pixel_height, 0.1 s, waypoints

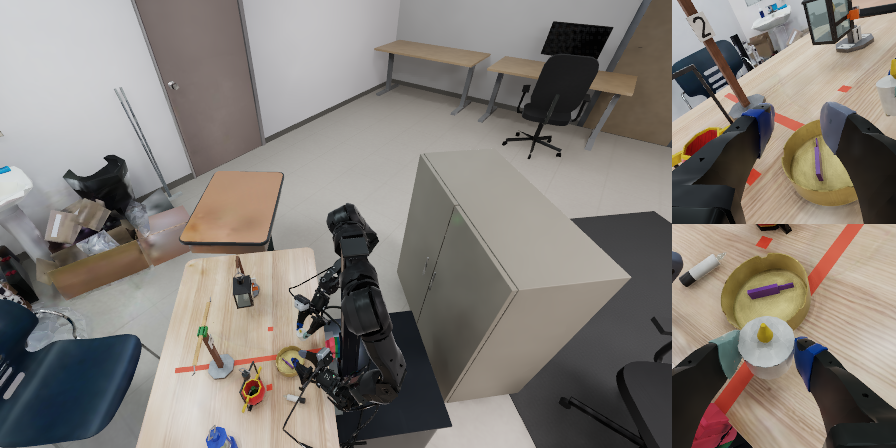R -122 1041 584, -49 54 -69, -69 24 68, 36. L -129 1004 481, -82 -5 58, 52 35 77, 31. Camera 1116, 0 66 75, 100 0 0

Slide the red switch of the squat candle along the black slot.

R310336035506490529487 L297356112501499500501
